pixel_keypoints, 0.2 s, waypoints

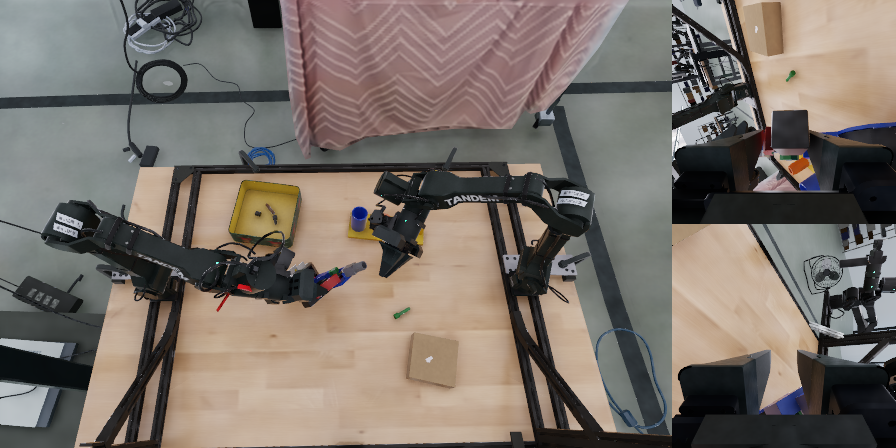R 111 108 889, -45 89 2, -44 -21 -87, 21. L -40 151 884, 85 19 49, -53 21 82, 40. Camera 1019, 0 -43 -90

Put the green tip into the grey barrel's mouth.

R578518507554584532553590522 L432593500480602482484601519
